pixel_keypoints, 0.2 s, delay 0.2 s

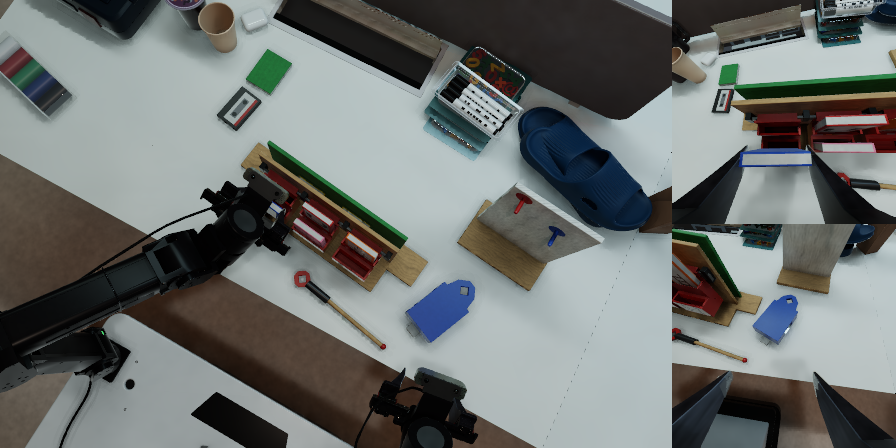R 156 271 950, 24 -51 82, 94 34 -6, 86. L -125 -38 995, 34 -47 81, 81 59 1, 63. Camera 1126, 0 -20 -98

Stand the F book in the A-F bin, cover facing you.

R583826500561720500622756500 L400509505449479504417443504
